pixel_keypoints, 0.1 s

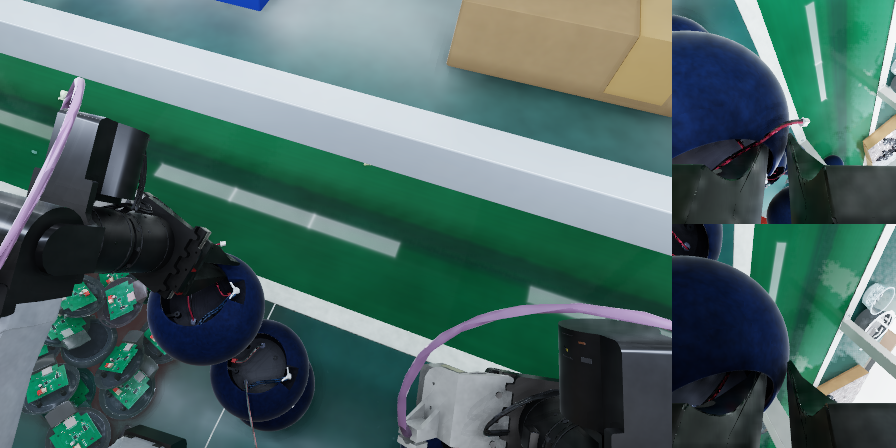R 215 172 461, 3 2 100, 13 -99 2, 15. L -133 47 535, 28 9 96, 53 -84 -8, 14. Camera 809, 0 -52 -85

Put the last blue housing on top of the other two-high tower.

R746814536689759526691730527 L341571493408564495400586493
